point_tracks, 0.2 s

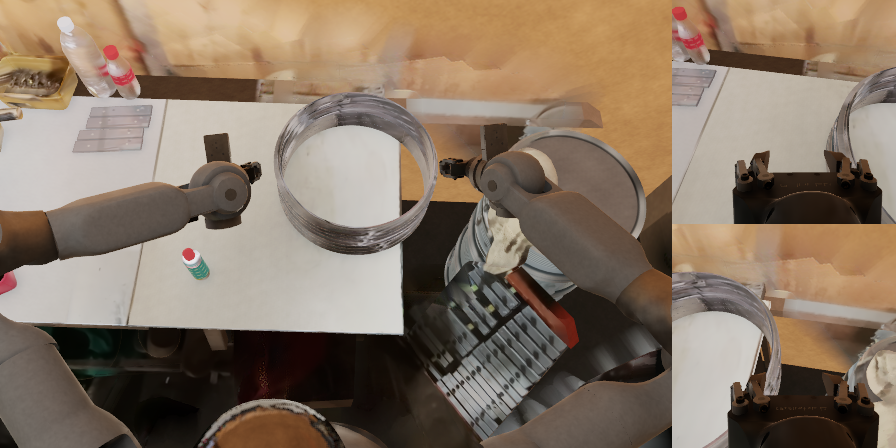R 260 -132 1210, -8 -21 97, 99 -11 5, 67. L -210 -115 1193, -8 -22 97, 99 -12 6, 67. Camera 1259, 2 -40 -91
0: (476.7, 168.4, 1.093)
1: (438.6, 163.8, 1.208)
2: (479.1, 159.7, 1.213)
10: (229.7, 177.1, 1.077)
11: (256.1, 166.4, 1.196)
12: (214.4, 171.2, 1.191)

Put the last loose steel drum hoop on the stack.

0: (478.1, 169.2, 1.088)
1: (439.0, 164.6, 1.202)
2: (480.6, 160.4, 1.208)
10: (228.0, 179.5, 1.074)
11: (255.4, 168.8, 1.193)
12: (212.0, 173.5, 1.188)
